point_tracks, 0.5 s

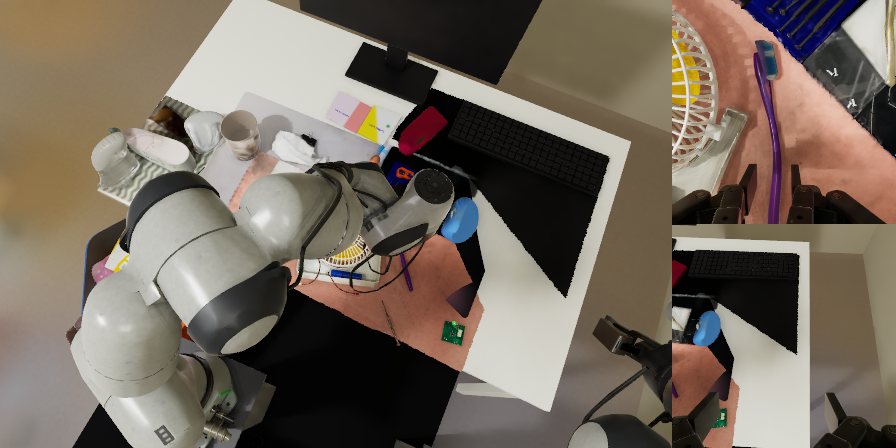R 448 164 680, 22 -16 96, 92 36 -15, 88. L 159 55 1102, -1 33 94, 96 -26 10, 32. Camera 1102, 0 -33 -94
0: (676.8, 371.5, 0.564)
1: (600.1, 319.7, 0.688)
2: (673.9, 348.4, 0.672)
10: (409.7, 230.7, 0.988)
11: (412.0, 243.8, 1.104)
12: (391.7, 249.5, 1.099)

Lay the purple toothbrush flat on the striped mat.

0: (676.9, 371.5, 0.564)
1: (600.1, 319.7, 0.688)
2: (673.9, 348.4, 0.672)
10: (408.0, 233.6, 1.016)
11: (410.4, 246.0, 1.132)
12: (390.6, 251.5, 1.127)
